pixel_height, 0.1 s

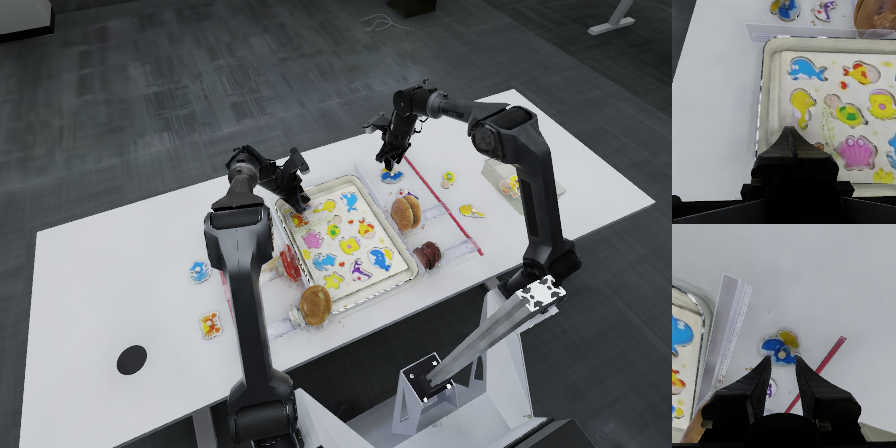R 163 699 705, 1 100 -2, 65 1 76, 31. L -84 704 577, 50 84 23, 45 -2 -89, 0. Camera 748, 0 82 57, 100 0 0

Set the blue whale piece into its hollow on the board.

R393168035500499500501 L306200037500500500500
